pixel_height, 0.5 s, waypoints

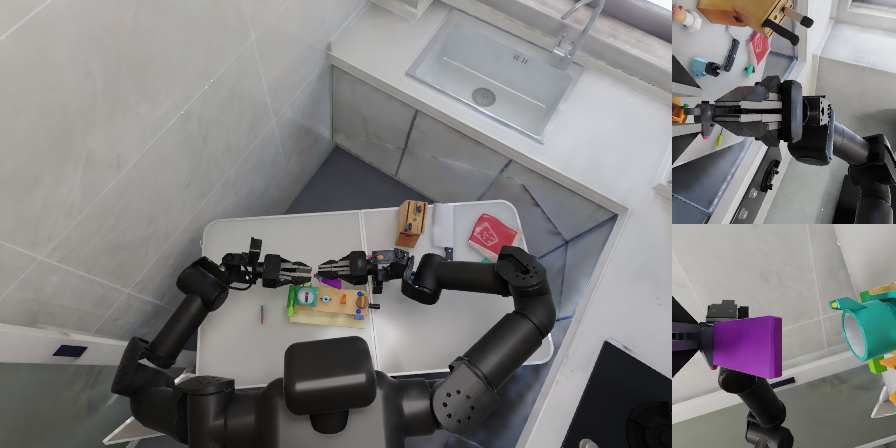R -38 1049 259, -99 9 -5, 2 -29 -96, 6. L -89 1069 253, 98 18 -5, 1 -30 -95, 20. Camera 1373, 0 93 35, 100 0 0

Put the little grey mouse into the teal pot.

R324270325500500500494 L311275302500500500497
